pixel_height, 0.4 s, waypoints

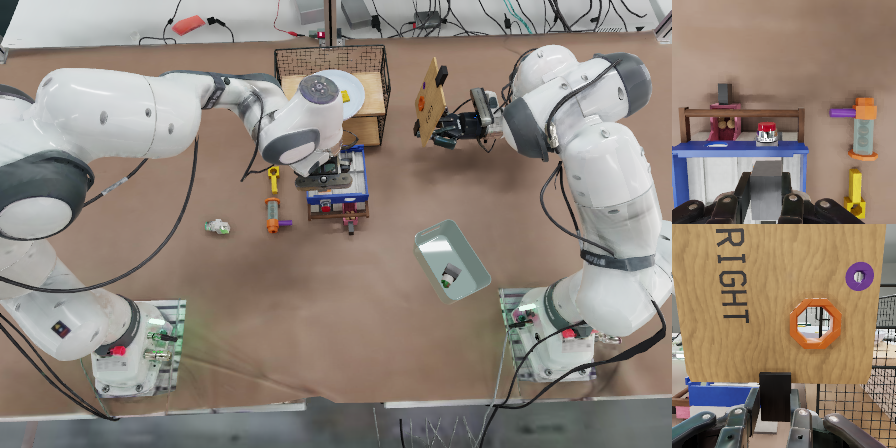R 228 918 693, -100 0 -7, -7 0 100, 27. L -42 886 508, -2 100 3, -100 -1 -8, 24. Camera 1055, -1 91 40, 100 1 0

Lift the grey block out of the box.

R420129137500500500473 L316213158496499498476
